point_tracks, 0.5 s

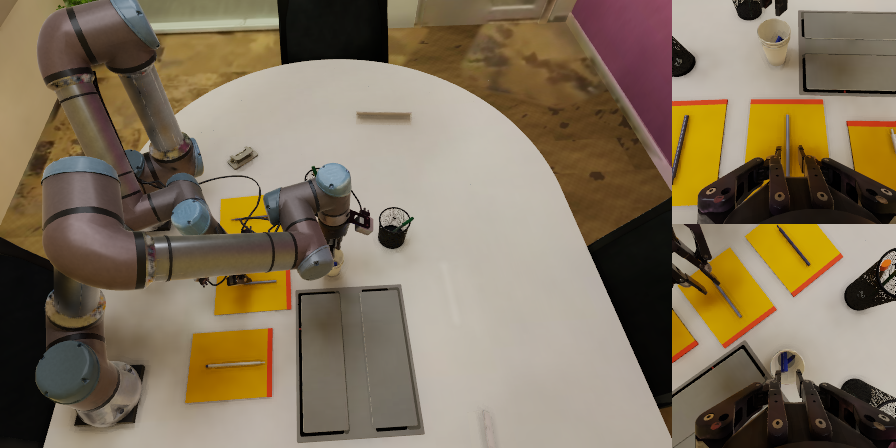R -6 71 1185, 0 55 83, 54 -70 47, 26. L -251 142 1203, 24 52 82, 8 83 -55, 28. Camera 1142, 0 -56 -83
0: (333.6, 225.8, 1.085)
1: (329.1, 256.1, 1.174)
2: (338.3, 243.8, 1.196)
10: (226.8, 255.0, 1.104)
11: (245.8, 282.7, 1.189)
12: (246.4, 267.2, 1.216)

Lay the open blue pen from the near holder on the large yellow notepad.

done
